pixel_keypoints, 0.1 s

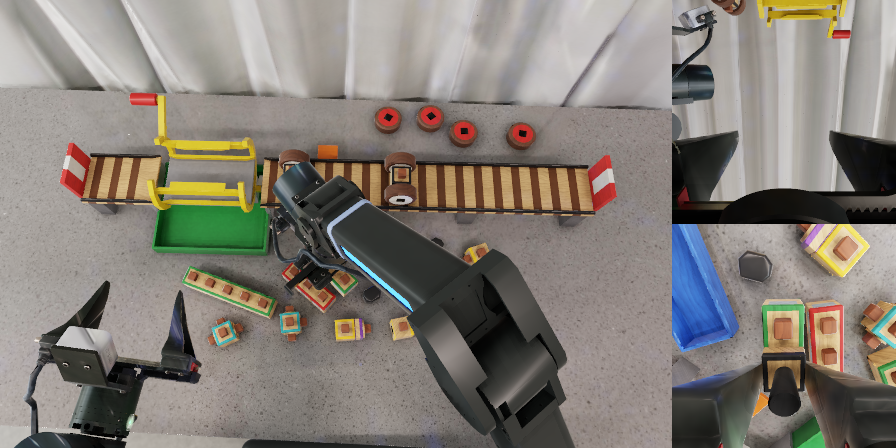R -6 65 789, -2 33 95, -74 63 -23, 31. L -219 82 558, 13 -90 43, -99 -12 6, 84. Camera 845, -1 -33 -94

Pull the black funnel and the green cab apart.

R513526454507545459498559467 L278748470302568454358597457
